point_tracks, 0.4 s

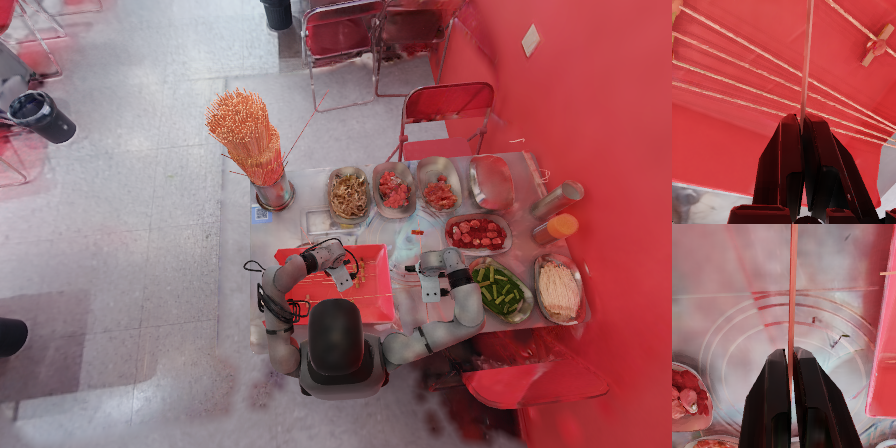R 271 166 989, 13 40 90, -99 5 12, 2. L -25 164 1061, -13 48 87, -84 41 -36, 2. Camera 1161, -1 -35 -94
0: (428.8, 266.8, 0.880)
1: (427.5, 277.7, 0.988)
2: (420.2, 277.9, 0.990)
10: (332.9, 259.6, 0.957)
11: (325.6, 275.1, 1.057)
12: (331.1, 272.0, 1.065)

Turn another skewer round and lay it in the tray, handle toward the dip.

0: (428.6, 266.7, 0.880)
1: (427.1, 277.6, 0.988)
2: (420.4, 277.8, 0.990)
10: (330.6, 263.6, 0.968)
11: (328.7, 282.7, 1.062)
12: (330.8, 277.5, 1.072)
